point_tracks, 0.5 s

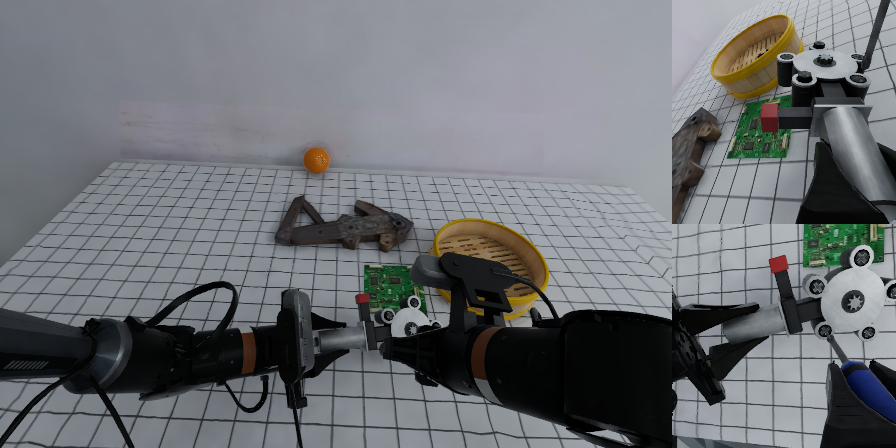R 104 154 360, -20 35 91, 97 20 14, 20. L 4 167 443, 84 8 53, 11 94 -33, 29. Camera 512, 4 -73 -68
0: (492.3, 359.7, 0.251)
1: (408.3, 352.3, 0.357)
2: (439.6, 356.9, 0.363)
10: (257.3, 350.6, 0.379)
11: (340.4, 357.5, 0.435)
12: (336.5, 321.7, 0.451)

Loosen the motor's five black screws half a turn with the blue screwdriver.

0: (489.4, 359.3, 0.253)
1: (414.4, 349.3, 0.363)
2: (429.6, 355.2, 0.364)
10: (257.2, 350.5, 0.379)
11: (339.2, 346.7, 0.440)
12: (337.7, 332.0, 0.446)
